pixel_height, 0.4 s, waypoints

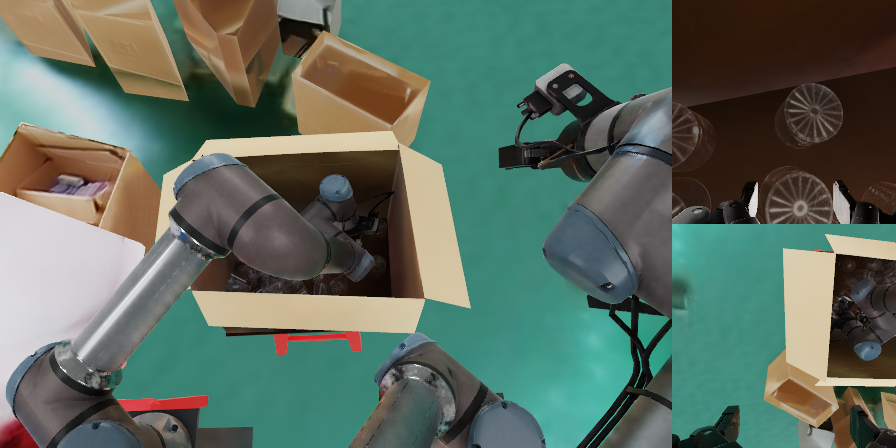R 286 537 343, -2 89 46, -100 0 -6, 87. L 60 1262 470, 19 96 -20, -26 -15 -96, 63. Camera 1312, 0 91 41, 100 0 0

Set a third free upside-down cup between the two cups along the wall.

L355254050500500501459
